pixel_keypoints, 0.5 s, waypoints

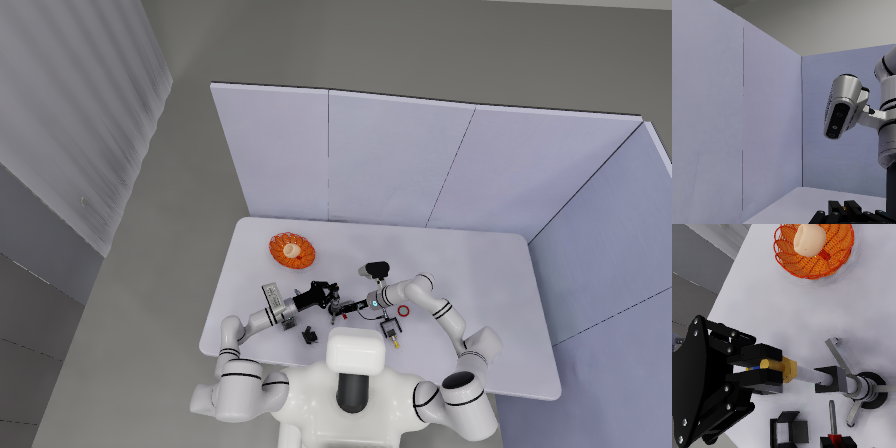R 25 281 1299, -62 36 70, 74 -1 67, 10. L -2 196 1249, 90 -37 22, 43 78 -45, 7. Camera 1399, 2 -50 -86

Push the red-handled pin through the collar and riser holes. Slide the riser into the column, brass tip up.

R533617500505631502510629497 L464617494500597498498590495
